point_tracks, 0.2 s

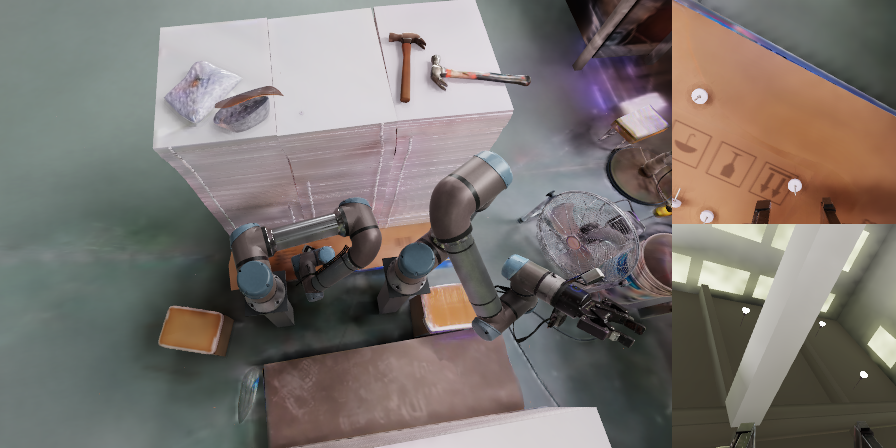R 682 254 860, 59 43 -68, 81 -27 53, 62. L -96 179 1977, -18 13 97, -81 54 -22, 33. Camera 2097, 0 -38 -92
0: (580.6, 305.1, 0.942)
1: (627.8, 343.3, 0.838)
2: (641.9, 327.9, 0.881)
10: (321.0, 257.0, 1.860)
11: (313.6, 260.9, 1.971)
12: (321.9, 255.3, 1.983)

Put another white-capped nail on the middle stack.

0: (580.6, 305.0, 0.942)
1: (627.8, 343.2, 0.838)
2: (641.8, 327.9, 0.881)
10: (320.7, 257.0, 1.875)
11: (313.4, 261.0, 1.985)
12: (321.3, 255.3, 1.997)
